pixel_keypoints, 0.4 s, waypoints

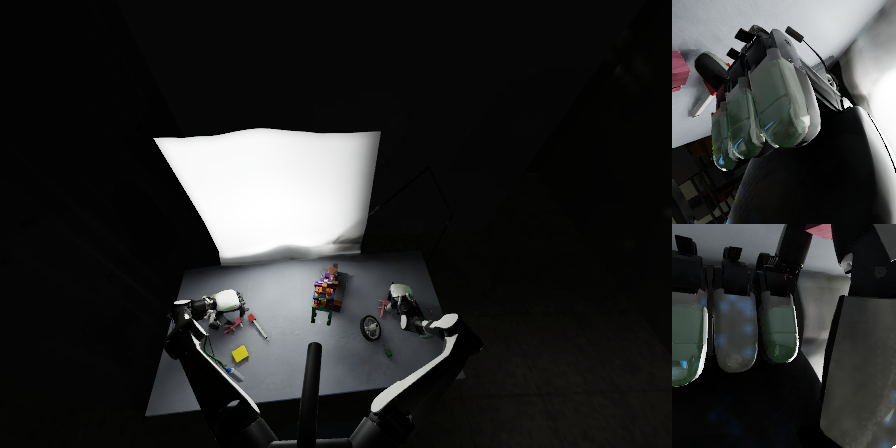R 238 360 1233, -72 27 64, -28 74 -61, 20, tips 44 93 64, 48 50 72, 19 76 -1, 32 72 -13, 47 73 -29. L -434 413 1180, 32 85 42, 75 -49 44, 36, tips 14 -102 67, 19 -42 74, 9 -76 -4, 27 -74 -14, 44 -77 -30. Camera 1200, 1 -63 -78

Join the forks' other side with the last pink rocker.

R576615500553615495551621505t500500500 L388613503404641495400646508t501508498i501493497
